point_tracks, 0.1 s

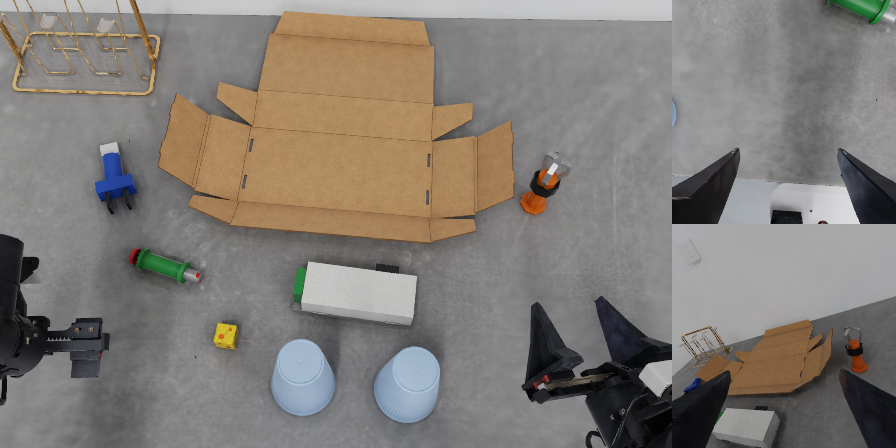R 242 90 660, -26 -82 51, 89 0 46, 88. L -321 150 724, -3 30 95, 100 -3 4, 78. Camera 853, 1 -45 -89
0: (629.7, 426.0, 0.598)
1: (532.1, 315.4, 0.635)
2: (607.9, 308.6, 0.685)
10: (1.3, 344.7, 0.609)
11: (95.1, 356.0, 0.725)
12: (6.9, 358.9, 0.722)

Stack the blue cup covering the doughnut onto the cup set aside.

0: (629.7, 426.0, 0.598)
1: (532.1, 315.4, 0.635)
2: (608.0, 308.6, 0.684)
10: (29.0, 345.5, 0.608)
11: (119.6, 361.6, 0.722)
12: (32.0, 356.4, 0.722)
